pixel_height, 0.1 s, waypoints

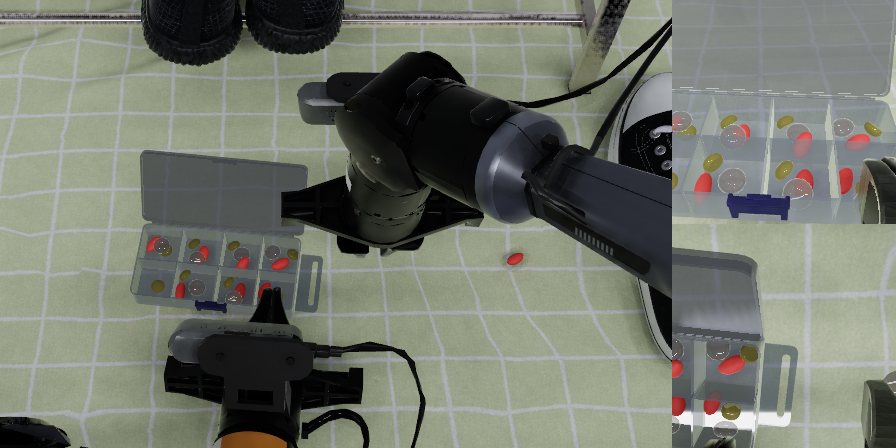R 45 660 294, -2 100 8, 100 2 2, 12. L -35 683 244, 5 37 93, 100 1 -5, 0. Camera 714, 2 91 42, 100 -2 0

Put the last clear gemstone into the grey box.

R323233064504503502488 L272308029497501500500
